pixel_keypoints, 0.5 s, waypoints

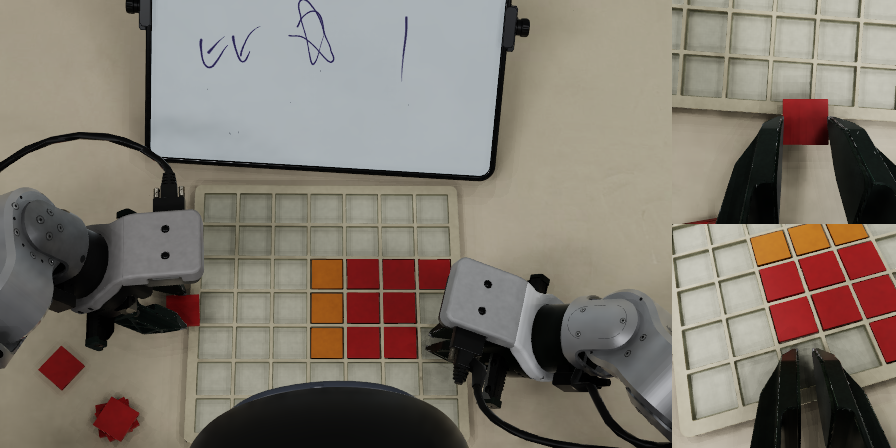R 82 92 886, -71 9 70, 25 -89 37, 9. L -125 64 873, 51 34 79, 7 90 -43, 24. Camera 864, 2 -39 -92

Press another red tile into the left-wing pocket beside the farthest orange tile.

R733674502603703503610662502 L332479511413607513413550510
